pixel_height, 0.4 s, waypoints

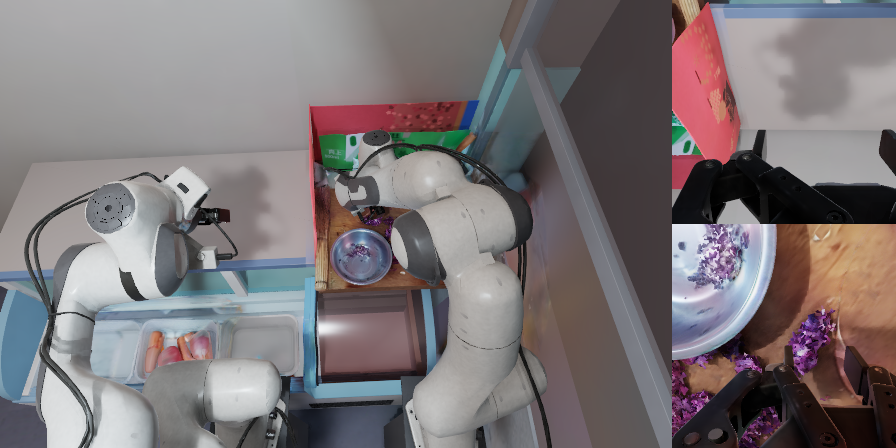R 88 1064 674, 1 100 0, -37 0 93, 45. L -313 731 448, 0 88 48, -100 2 -3, 87. Camera 1136, -2 86 51, 100 2 0

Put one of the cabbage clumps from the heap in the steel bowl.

R367214049499512501501
